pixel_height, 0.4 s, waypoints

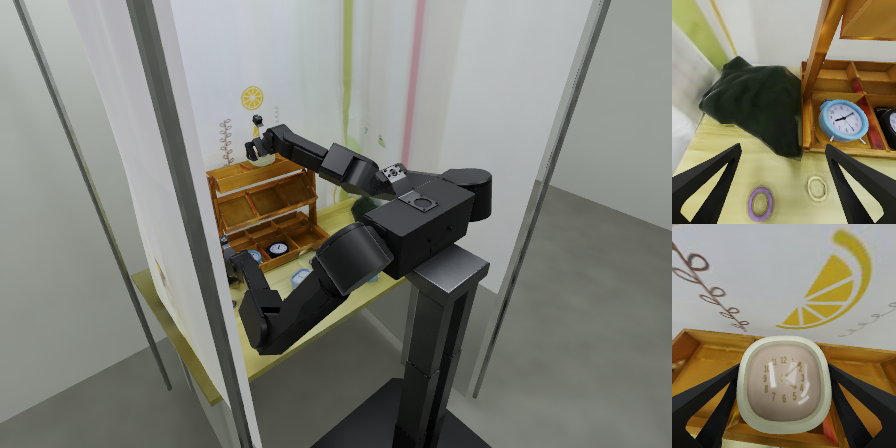R -277 616 1363, -51 63 58, 74 -2 67, 94. L -387 935 1097, -50 61 61, 78 0 63, 97. Base. Camera 1045, 0 56 83, 100 0 0

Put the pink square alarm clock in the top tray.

R262152425494501495481 L227267110500500500501 B500500500
